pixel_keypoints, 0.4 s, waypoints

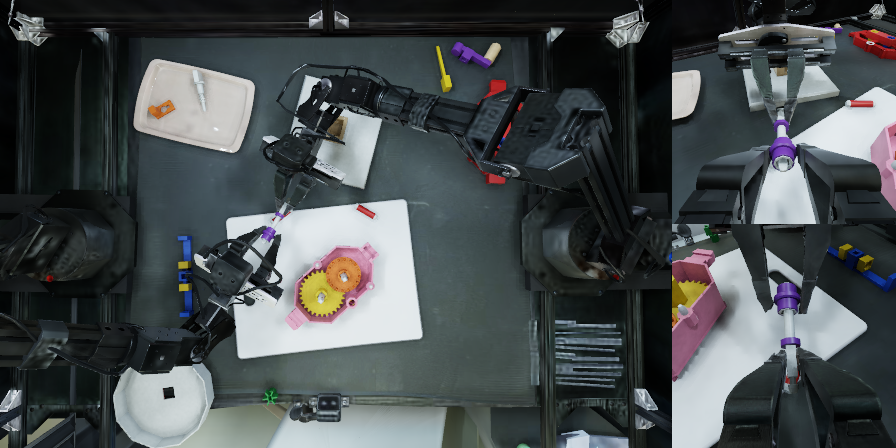R -95 -29 640, -43 85 32, -88 -47 6, 7. L -120 20 628, 45 -75 49, 86 50 -2, 21. Camera 701, 1 -3 -100

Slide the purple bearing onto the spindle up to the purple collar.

R471397492450490490439483489 L390600494434520494425512494
